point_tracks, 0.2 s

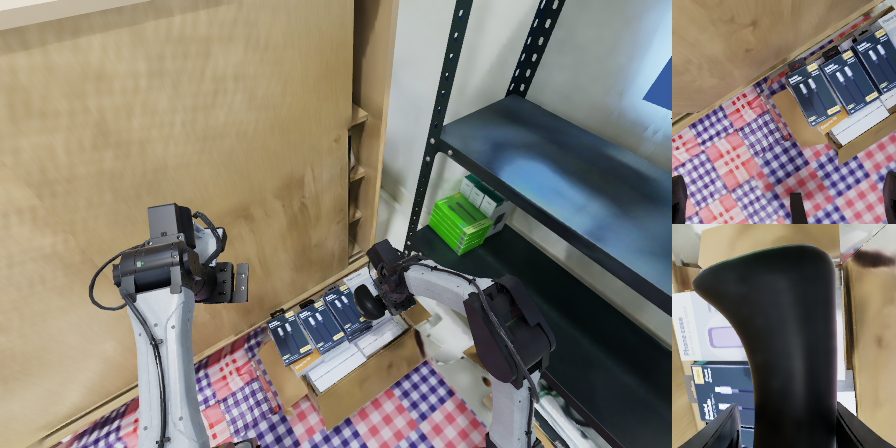R 148 200 953, 4 39 92, 47 81 -36, 45. L -224 120 668, 0 27 96, 100 -4 1, 98. Camera 1264, -2 -66 -75
0: (396.2, 288.5, 0.843)
1: (384.7, 287.7, 0.965)
2: (397.4, 309.1, 0.942)
10: (192.2, 280.5, 0.553)
11: (248.7, 286.2, 0.669)
12: (186.0, 288.9, 0.668)

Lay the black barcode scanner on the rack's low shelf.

0: (414.6, 286.2, 0.809)
1: (404.7, 290.3, 0.925)
2: (408.2, 297.5, 0.919)
